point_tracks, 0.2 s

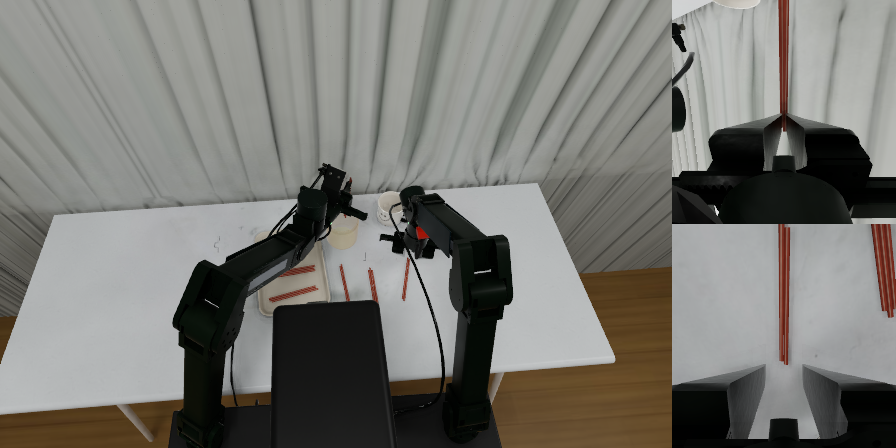R 197 84 1093, 3 48 88, -98 -16 12, 30. L 29 -92 993, 48 -58 66, -87 -41 28, 5. Camera 1011, -1 -55 -83
0: (417.0, 234.9, 0.988)
1: (419.9, 257.2, 1.090)
2: (401.1, 254.0, 1.096)
10: (323.0, 214.1, 0.914)
11: (343.6, 184.1, 0.997)
12: (352.6, 187.9, 0.990)

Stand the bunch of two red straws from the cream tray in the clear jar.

0: (415.9, 239.1, 1.002)
1: (418.8, 260.7, 1.104)
2: (400.4, 257.5, 1.110)
10: (322.2, 221.1, 0.932)
11: (343.6, 191.2, 1.013)
12: (350.7, 194.4, 1.008)
